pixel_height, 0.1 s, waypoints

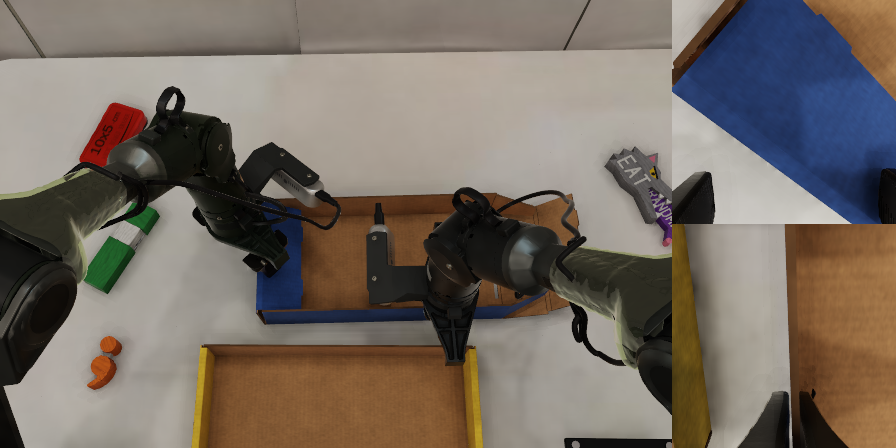R 111 813 237, 2 100 -1, -2 1 100, 3. L -123 800 314, 13 98 -12, 71 -17 -68, 72. Camera 857, -2 92 40, 100 2 0

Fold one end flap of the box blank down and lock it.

R438311036500502501497 L261250055498499498481
